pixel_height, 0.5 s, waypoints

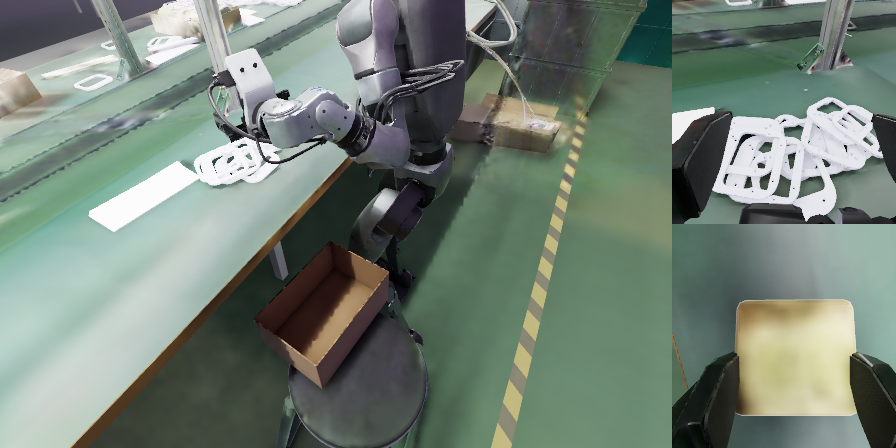R 110 365 928, -29 92 -28, -70 0 71, 54. L -171 282 539, -56 26 79, 81 -4 59, 82. Camera 424, -3 73 68, 100 4 0

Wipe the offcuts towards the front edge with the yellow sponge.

R401062051495541504459 L243109142
